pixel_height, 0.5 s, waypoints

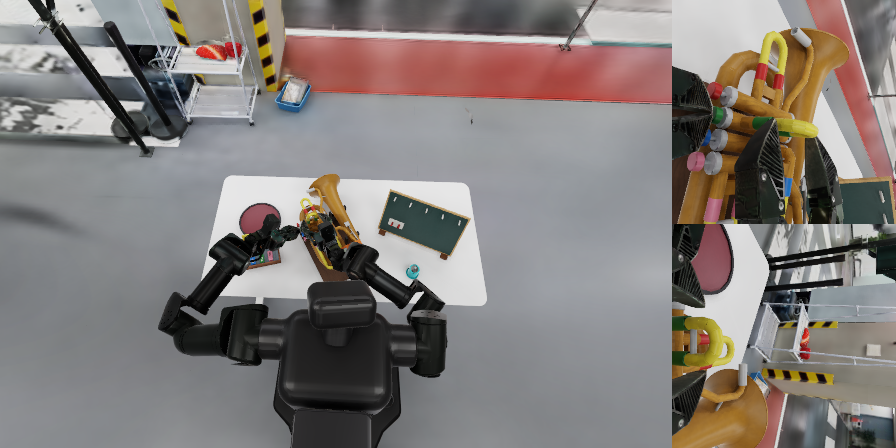R -107 1228 681, -43 31 85, 89 -1 45, 59. L -168 1284 650, 61 58 54, 66 0 -75, 0. Camera 1415, -1 88 47, 100 1 0

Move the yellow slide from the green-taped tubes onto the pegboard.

R312217186499500500473 L298231131
